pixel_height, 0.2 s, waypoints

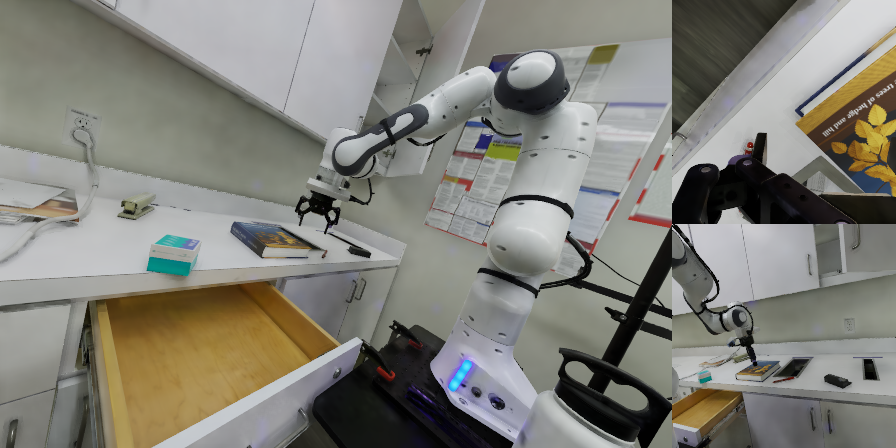R -42 139 782, -1 99 13, -100 -1 -5, 88. Camera 250, 4 12 99, 95 -31 0

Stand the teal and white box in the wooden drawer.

R298229113516494504500
